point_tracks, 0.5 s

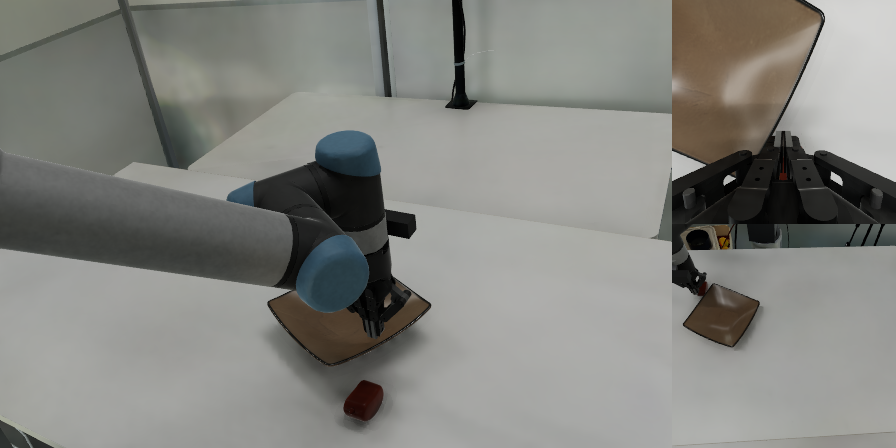R 56 149 898, 15 83 54, 85 17 -49, 1. Camera 722, -15 -83 -53
0: (363.8, 260.4, 0.833)
1: (367.5, 323.1, 0.903)
2: (380.0, 326.7, 0.893)

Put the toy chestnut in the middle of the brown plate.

0: (347.5, 292.6, 0.800)
1: (340.7, 338.2, 0.899)
2: (392.7, 354.4, 0.857)
